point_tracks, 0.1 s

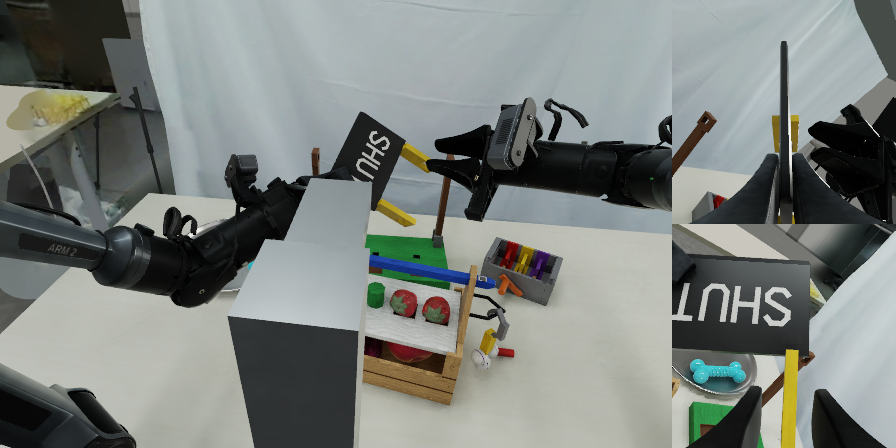R 140 -93 564, -81 -18 55, 39 -87 30, 25. L 4 -59 548, 77 -51 39, 37 -14 -92, 6. Camera 566, 0 -83 -56
0: (535.5, 164.2, 0.497)
1: (434.2, 169.3, 0.557)
2: (445.0, 141.7, 0.571)
10: (262.7, 225.5, 0.501)
11: (342.9, 176.3, 0.536)
12: (335.5, 181.1, 0.560)

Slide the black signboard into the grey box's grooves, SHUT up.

0: (535.7, 164.8, 0.501)
1: (435.4, 170.1, 0.562)
2: (446.6, 142.2, 0.576)
10: (262.7, 225.5, 0.501)
11: (342.1, 176.9, 0.539)
12: (336.3, 180.6, 0.557)
